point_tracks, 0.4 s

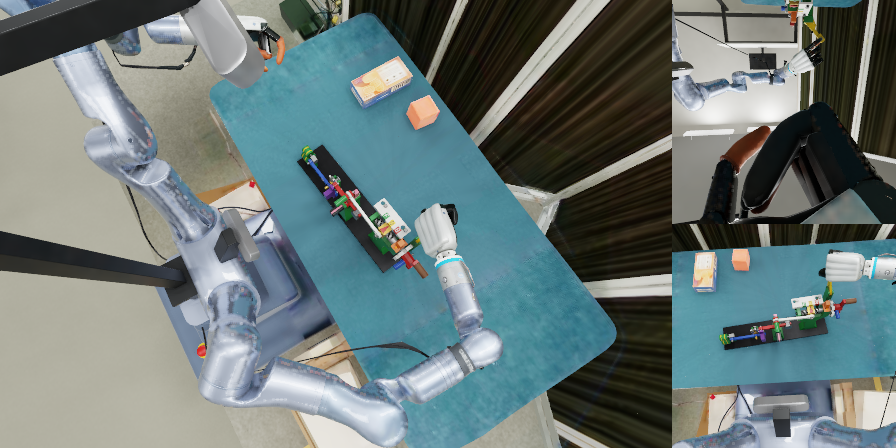R 262 -5 810, 27 2 96, -59 -78 18, 24, tips -36 94 113, -58 115 139, -43 77 79, -57 76 66, -73 78 56. L -145 -359 755, 59 79 -16, 81 -57 13, 26, tips 13 94 119, 35 123 141, 30 83 80, 44 81 69, 59 84 56. Camera 1051, 0 -24 -97
0: (445.9, 220.5, 0.695)
1: (449.8, 228.9, 0.806)
2: (437.9, 214.6, 0.814)
3: (-0.036, 0.094, 0.113)
4: (-0.058, 0.115, 0.139)
5: (-0.043, 0.077, 0.079)
6: (-0.057, 0.076, 0.066)
7: (-0.073, 0.078, 0.056)
10: (243.1, 28.3, 0.775)
11: (280.2, 60.3, 0.758)
12: (263.3, 70.5, 0.752)
13: (0.013, 0.094, 0.119)
14: (0.035, 0.123, 0.141)
15: (0.030, 0.083, 0.080)
16: (0.044, 0.081, 0.069)
17: (0.059, 0.084, 0.056)

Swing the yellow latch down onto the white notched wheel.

0: (445.9, 219.8, 0.697)
1: (448.5, 227.2, 0.809)
2: (439.1, 216.0, 0.816)
3: (-0.035, 0.095, 0.112)
4: (-0.058, 0.113, 0.138)
10: (243.2, 28.3, 0.775)
11: (280.6, 60.0, 0.758)
12: (262.9, 70.7, 0.752)
13: (0.013, 0.095, 0.118)
14: (0.035, 0.122, 0.141)
